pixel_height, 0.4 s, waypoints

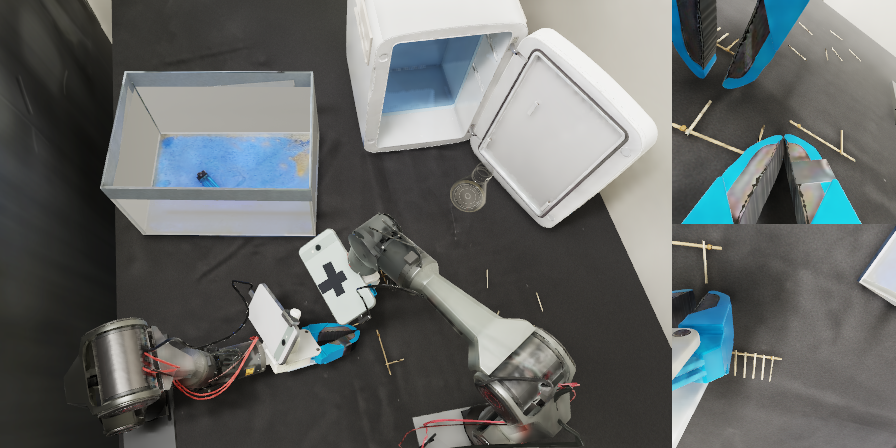R 57 936 215, -9 100 1, -46 -6 89, 13. L 45 948 126, 84 46 28, 50 -46 -74, 0. Camera 968, 1 93 36, 100 -1 0

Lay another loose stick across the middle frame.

R398287040505442491501 L354335020
